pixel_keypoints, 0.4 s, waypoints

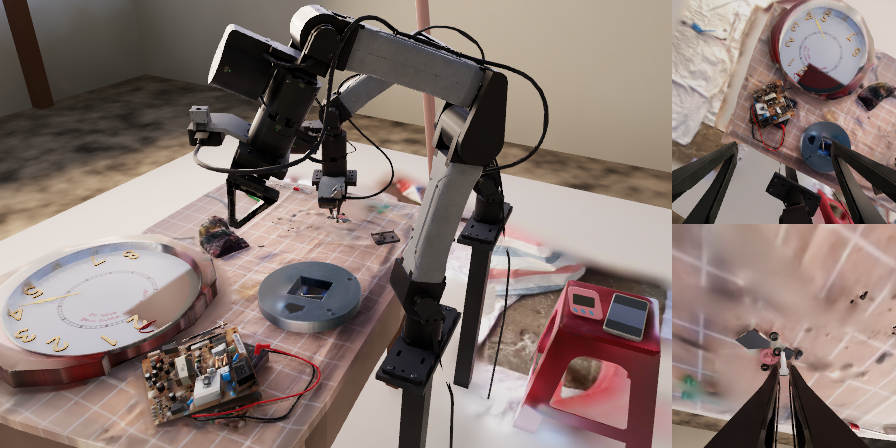R -2 -37 1330, 2 87 50, -100 -2 6, 13. L -129 -33 760, -45 77 45, -2 -51 86, 98. Camera 644, -1 -87 -50

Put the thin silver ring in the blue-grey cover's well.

R498402507504471507493471506
